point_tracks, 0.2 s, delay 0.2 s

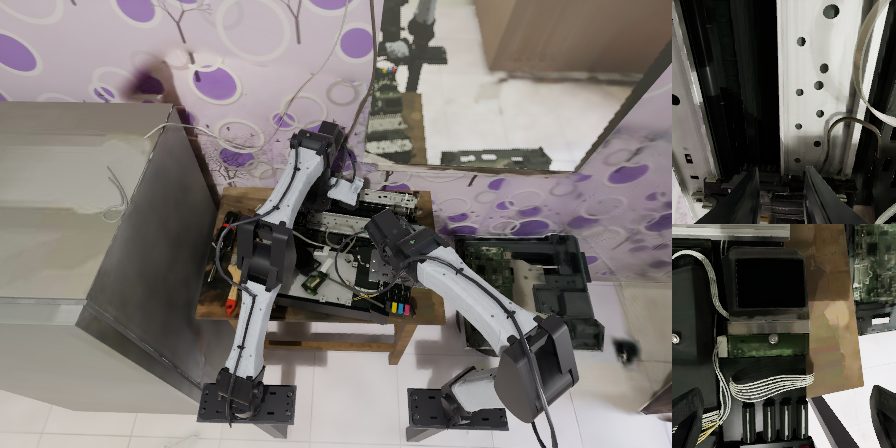R 153 109 906, 15 22 96, 98 11 -17, 98. L -40 -51 1034, 1 44 90, -17 89 -43, 29. Camera 965, -1 -53 -84
0: (405.1, 266.0, 0.790)
1: (377.9, 269.2, 0.916)
2: (431.0, 275.8, 0.895)
10: (318.1, 179.2, 0.926)
11: (318.5, 212.6, 1.024)
12: (322.0, 196.1, 1.045)

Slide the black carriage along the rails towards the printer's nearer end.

0: (396.8, 253.4, 0.810)
1: (370.7, 273.6, 0.925)
2: (423.2, 279.3, 0.902)
10: (314.1, 181.8, 0.954)
11: (315.1, 215.8, 1.048)
12: (318.3, 200.4, 1.070)
